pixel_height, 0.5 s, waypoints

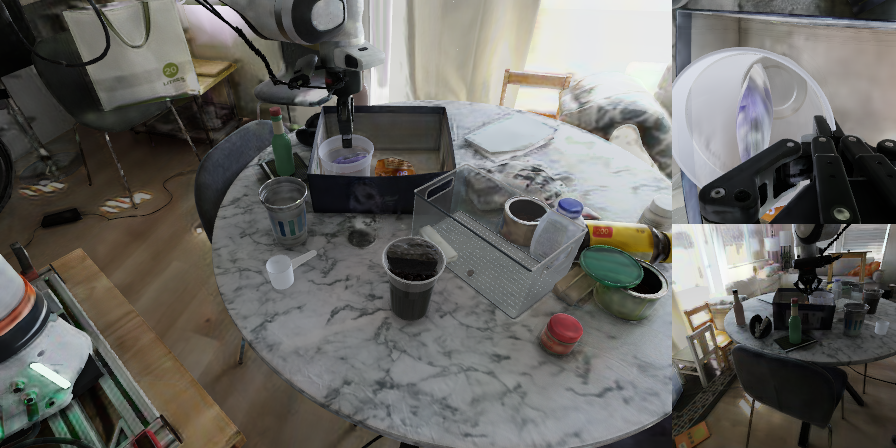R -5 450 765, 0 99 -10, 5 10 99, 4. Camera 577, -5 67 74, 100 7 0

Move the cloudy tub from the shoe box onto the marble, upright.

R346122167499499500496
